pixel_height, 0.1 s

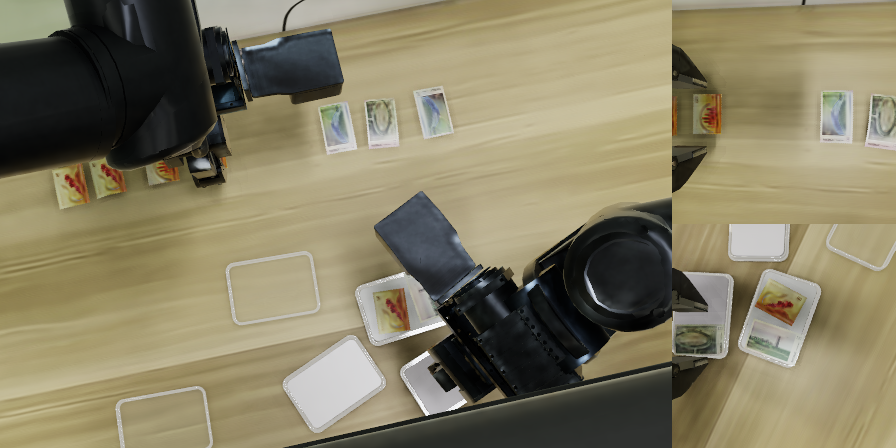R 120 858 40, -1 100 -1, 80 1 60, 38. L -122 856 233, 0 100 0, 21 0 -98, 49. Camera 897, 0 98 18, 100 0 0

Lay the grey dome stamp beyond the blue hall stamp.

R476357026500500500499 L205144041500500500501
